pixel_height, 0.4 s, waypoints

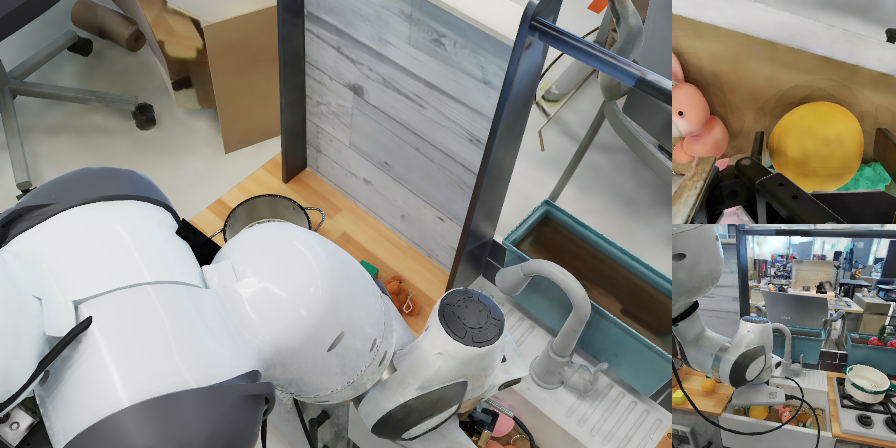R 141 977 368, 2 100 5, -89 0 46, 80. Camera 1078, 0 81 59, 100 0 0

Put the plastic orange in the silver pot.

R437423102500501501501
